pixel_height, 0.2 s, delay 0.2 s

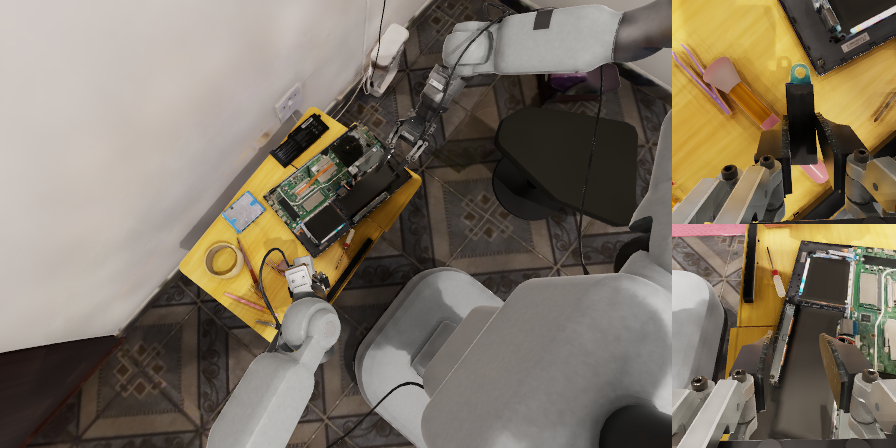R 129 822 289, -47 65 -60, -79 0 61, 35. L -66 906 40, -8 95 31, 96 -1 28, 17. Camera 965, 0 98 18, 100 0 0

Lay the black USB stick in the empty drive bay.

R389169143500500500499 L319235065502545500483
